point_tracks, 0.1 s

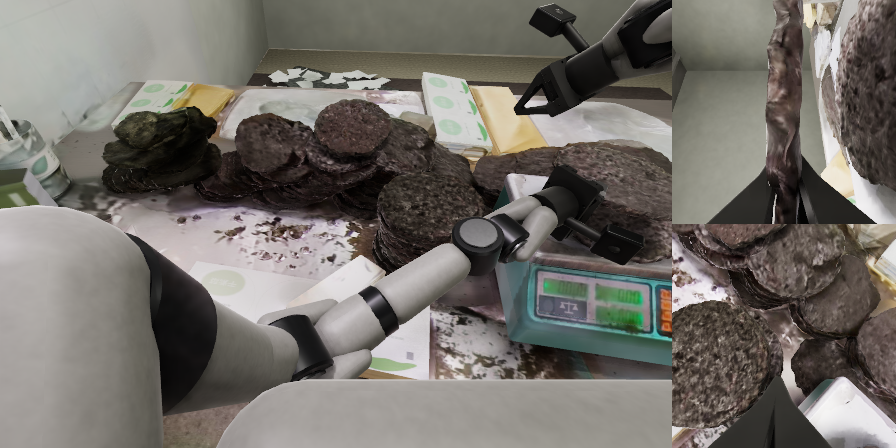R 304 -189 543, -37 16 91, 81 -41 41, 0. L 410 -55 521, 89 -29 34, -3 71 70, 9. Base. Camera 628, 0 -70 -72
0: (603.0, 64.4, 0.434)
1: (518.0, 110.0, 0.539)
2: (525.2, 106.7, 0.547)
10: (544.7, 210.5, 0.481)
11: (591.7, 196.3, 0.531)
12: (602.4, 181.8, 0.511)
base: (0.000, 0.000, 0.000)

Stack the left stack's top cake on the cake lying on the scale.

0: (602.8, 64.6, 0.434)
1: (518.0, 110.7, 0.539)
2: (525.2, 107.4, 0.547)
10: (561.8, 210.0, 0.480)
11: (608.5, 196.3, 0.529)
12: (619.5, 182.2, 0.509)
